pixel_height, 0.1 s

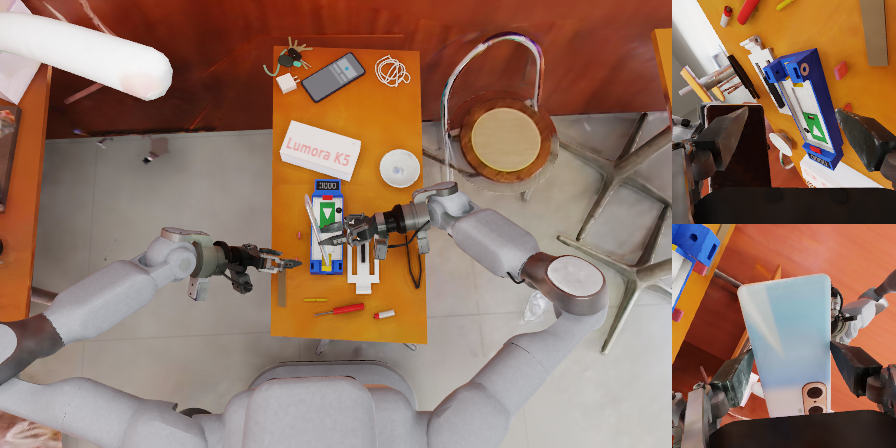R -36 1231 292, -98 8 -20, 5 -82 -57, 73. L -112 1277 251, 75 65 11, -64 65 41, 80. Camera 1391, 0 97 25, 100 0 0

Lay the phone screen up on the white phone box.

R321237160500500500459 L289249128503508485507
